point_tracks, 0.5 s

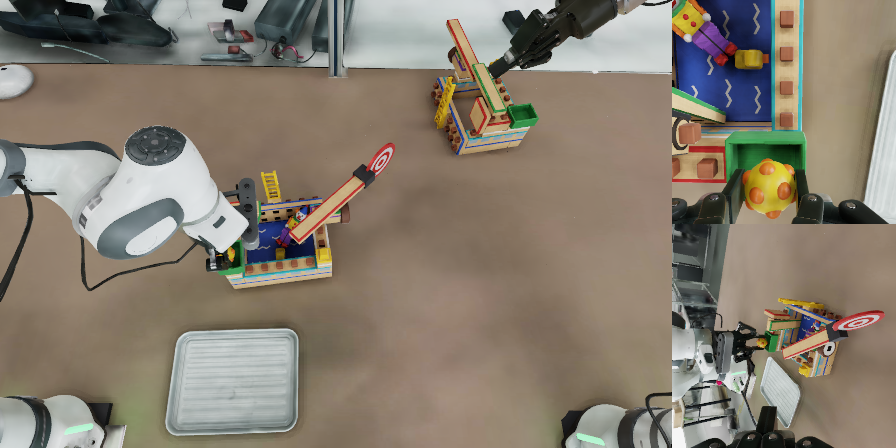R 264 -252 673, -77 51 39, 50 9 86, 0. L -221 58 824, 0 45 89, 15 88 -45, 39. Camera 904, 1 -45 -89
0: (571.0, 17.3, 0.626)
1: (496.9, 66.4, 0.664)
2: (498.9, 71.5, 0.682)
10: (208.2, 226.1, 0.717)
11: (225.4, 267.0, 0.810)
12: (224.6, 239.8, 0.837)

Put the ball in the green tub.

0: (571.0, 17.3, 0.626)
1: (496.9, 66.4, 0.664)
2: (498.9, 71.6, 0.682)
10: (211.6, 224.0, 0.721)
11: (227.5, 255.9, 0.823)
12: (227.2, 246.8, 0.832)
